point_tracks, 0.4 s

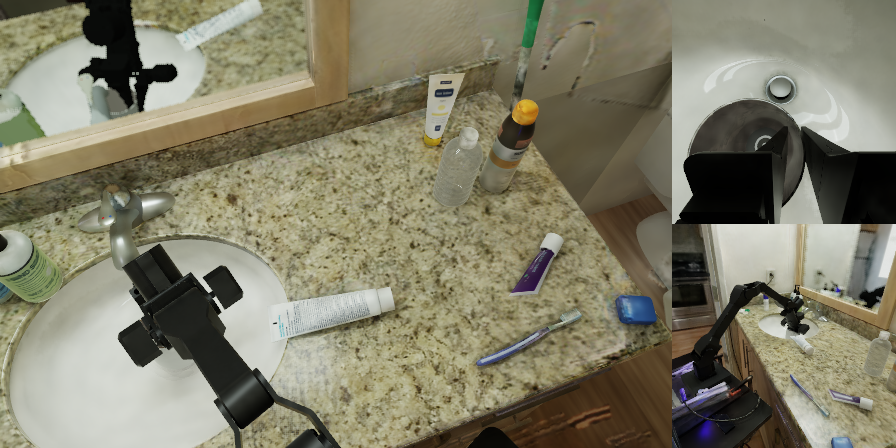R -255 148 868, -31 12 94, 78 -54 32, 11. Camera 758, -1 -52 -85
0: (184.5, 316.4, 0.755)
1: (173.9, 318.7, 0.863)
2: (190.0, 307.8, 0.873)

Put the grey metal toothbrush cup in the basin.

0: (184.5, 317.2, 0.755)
1: (168.4, 323.3, 0.860)
2: (195.3, 304.9, 0.876)
